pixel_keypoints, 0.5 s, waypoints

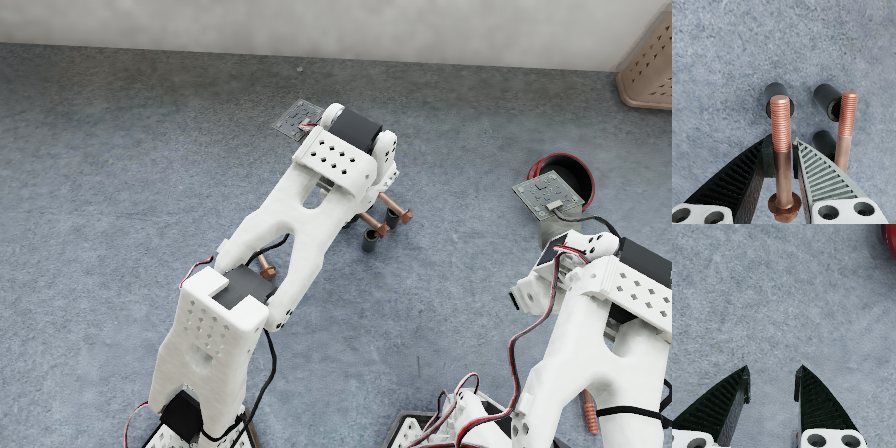R 210 64 395, 10 25 96, 93 -36 0, 18. L 30 -26 429, 6 29 95, 65 -73 19, 9. Camera 451, 2 -40 -91

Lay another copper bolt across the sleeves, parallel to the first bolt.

R830707455731702469777694454 L536398530536467518525486520
